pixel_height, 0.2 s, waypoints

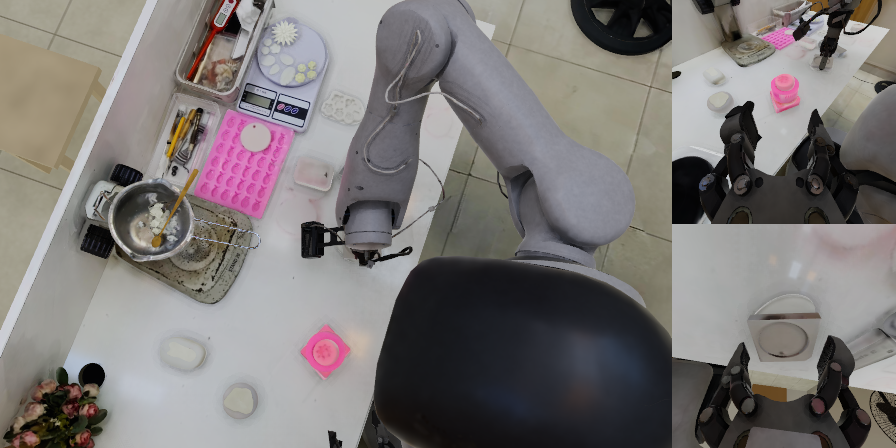R 56 1217 190, 0 100 0, -2 0 100, 100. L 30 1102 -156, -37 27 89, 92 0 39, 68. Camera 1235, 0 98 18, 100 0 0

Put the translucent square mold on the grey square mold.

R364239025500500500501 L353425133500500501500
